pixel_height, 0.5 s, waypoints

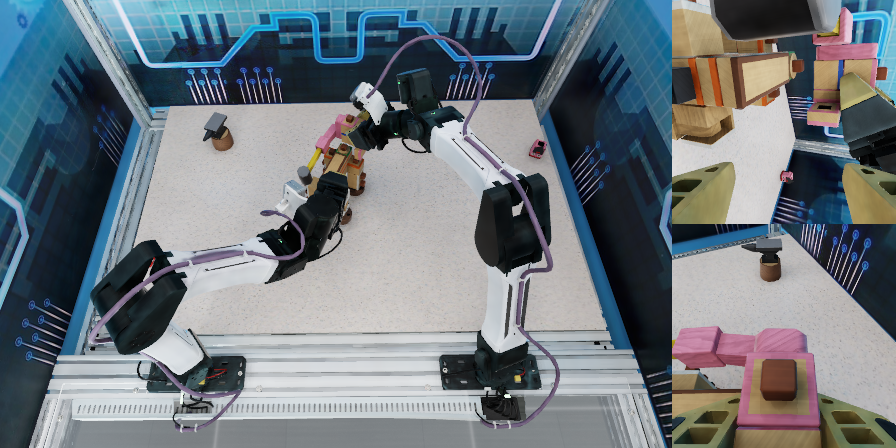R 27 720 655, -76 52 39, 45 -2 89, 31. L -12 748 509, 30 32 90, 16 -95 28, 59. Camera 933, -2 87 49, 100 2 0

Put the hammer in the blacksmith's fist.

R351130216499497504486 L335189184501497501501
